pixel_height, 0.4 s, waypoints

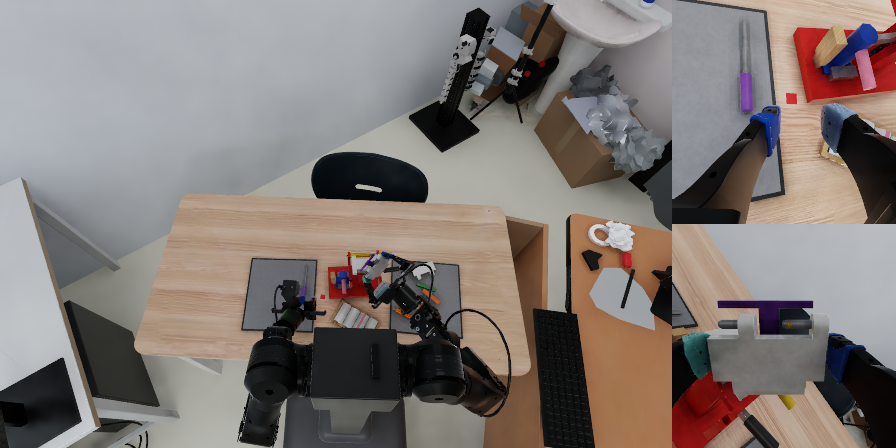R 91 1021 410, -61 9 78, 59 -61 53, 76. L -103 1143 360, 34 63 70, 93 -34 -14, 29. Camera 1246, -2 88 47, 100 2 0

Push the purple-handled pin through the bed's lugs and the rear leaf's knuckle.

R377256224461531506460 L300301040523493537501
